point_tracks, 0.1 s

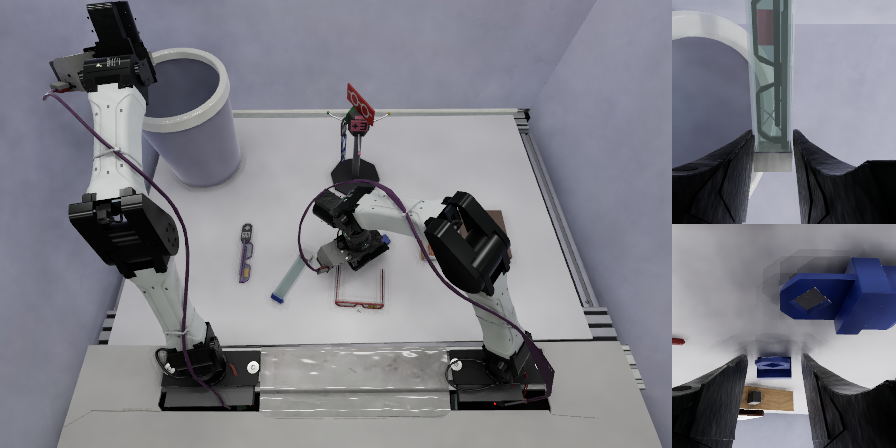R 99 56 931, 17 40 90, -52 -74 42, 45. L -419 -339 755, -59 -37 72, -14 -83 -54, 30. Camera 851, 0 -49 -87
0: (370.9, 227.4, 0.823)
1: (381.8, 255.5, 0.917)
2: (367.7, 236.1, 0.944)
10: (147.6, 64.2, 0.669)
11: (129.7, 48.0, 0.742)
12: (140.2, 73.7, 0.769)

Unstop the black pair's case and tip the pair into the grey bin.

0: (371.8, 226.0, 0.813)
1: (382.8, 254.3, 0.908)
2: (368.2, 234.4, 0.935)
10: (150.1, 64.5, 0.670)
11: (132.9, 54.6, 0.747)
12: (136.6, 65.1, 0.758)
